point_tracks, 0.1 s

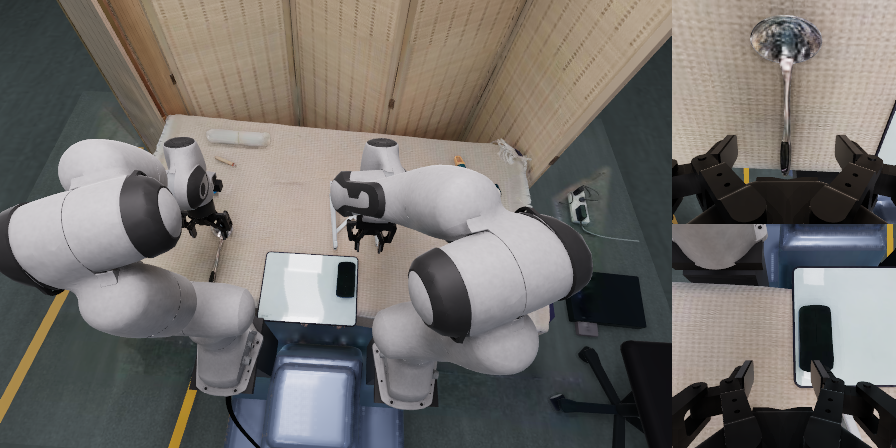R 93 66 1040, -4 77 64, -100 -6 2, 52. L -379 35 1094, -3 70 72, 100 6 -2, 85. Camera 1103, 2 -46 -89
0: (372.9, 214.1, 0.963)
1: (381.2, 247.9, 1.039)
2: (356.1, 246.3, 1.040)
10: (200.3, 206.4, 1.008)
11: (227.2, 236.6, 1.093)
12: (192.6, 234.6, 1.095)

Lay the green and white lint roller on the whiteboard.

0: (375.1, 211.9, 0.958)
1: (383.4, 246.0, 1.034)
2: (358.2, 244.5, 1.036)
10: (200.3, 206.5, 1.008)
11: (227.2, 236.7, 1.093)
12: (192.5, 234.7, 1.094)
